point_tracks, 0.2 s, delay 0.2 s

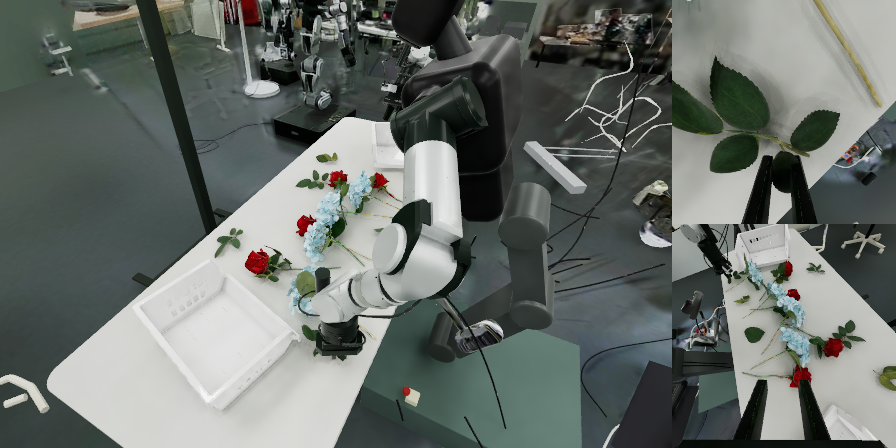R 206 -393 1290, -42 90 9, -67 -38 64, 32. L 8 338 898, 0 76 65, 100 -2 2, 15. Camera 880, -1 -75 -66
0: (405.4, 88.4, 1.279)
1: (396.7, 119.9, 1.273)
2: (385.9, 117.4, 1.307)
10: (339.3, 328.2, 0.820)
11: (346.0, 354.0, 0.898)
12: (332.4, 354.4, 0.898)

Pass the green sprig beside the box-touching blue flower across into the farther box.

0: (405.4, 88.4, 1.279)
1: (396.6, 119.9, 1.273)
2: (386.0, 117.4, 1.307)
10: (339.1, 309.4, 0.770)
11: (343.1, 338.5, 0.849)
12: (334.9, 338.7, 0.848)
